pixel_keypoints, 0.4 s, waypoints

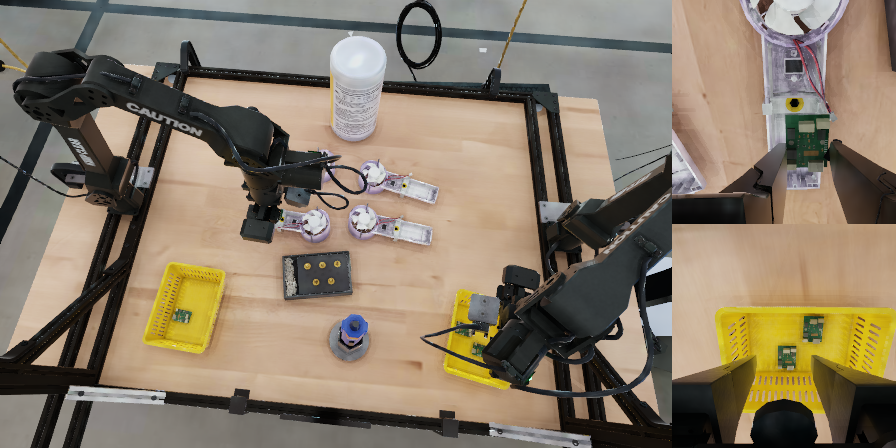R 284 182 689, 0 36 93, -28 90 -35, 44. L -126 -26 777, -2 37 93, -17 91 -37, 22. Camera 790, 1 -37 -93

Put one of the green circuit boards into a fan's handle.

R685643522659632517654681520 L432440508439492510443471505
